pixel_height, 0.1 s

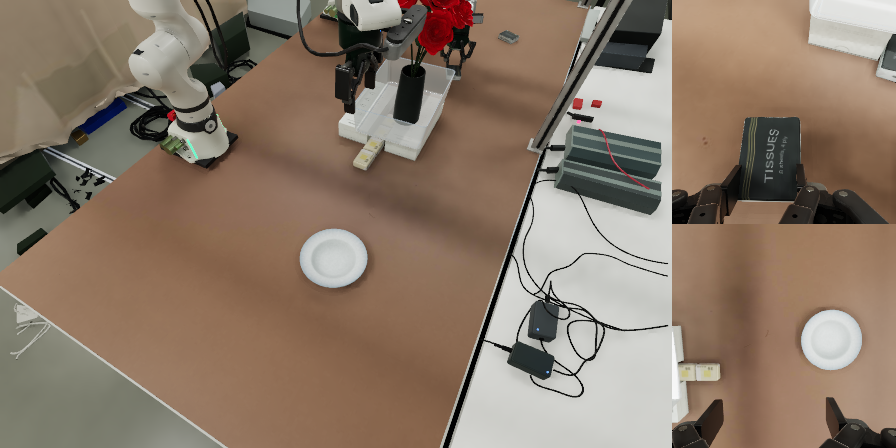R 37 446 622, 2 100 -2, -48 -1 -88, 88. L 448 812 1339, -8 82 -57, -99 -1 11, 49. Camera 872, -2 81 58, 100 2 0

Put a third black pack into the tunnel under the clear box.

R360101426500500500499 L453066062500500499501
